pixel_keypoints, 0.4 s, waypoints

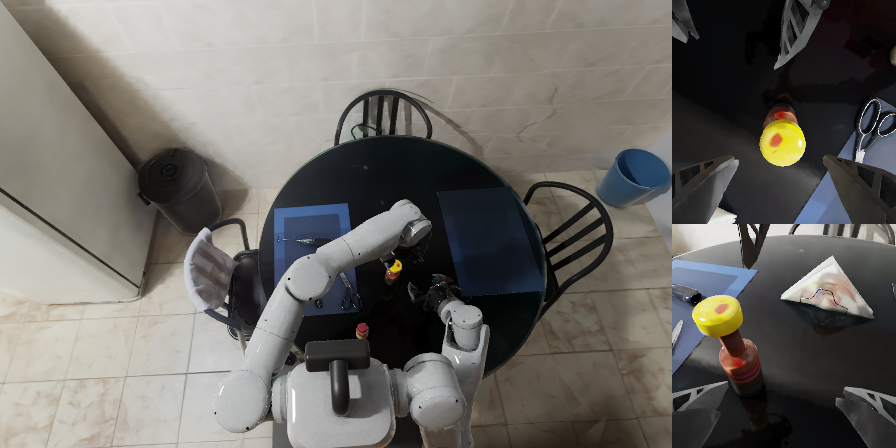R 285 190 1270, -28 -37 88, 94 -29 18, 79. L 200 115 1246, 3 49 87, -84 49 -25, 59. Camera 1356, -2 -48 -88

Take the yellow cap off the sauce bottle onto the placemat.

L564538532552569531569553528
